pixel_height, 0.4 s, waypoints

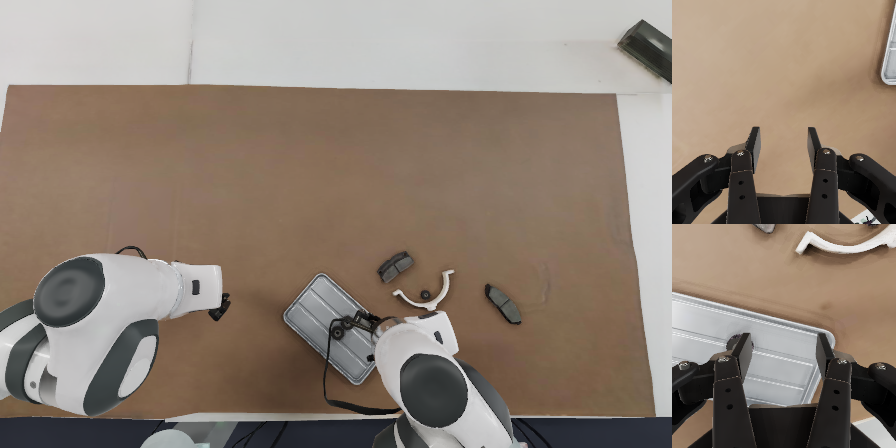R 109 682 -123, 0 100 2, 89 1 -45, 54. L -237 665 -50, 7 99 -7, 75 -10 -65, 45. Camera 764, 2 99 13, 100 -2 0

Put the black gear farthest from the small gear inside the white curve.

R351326051498533500499 L216290099500500500499
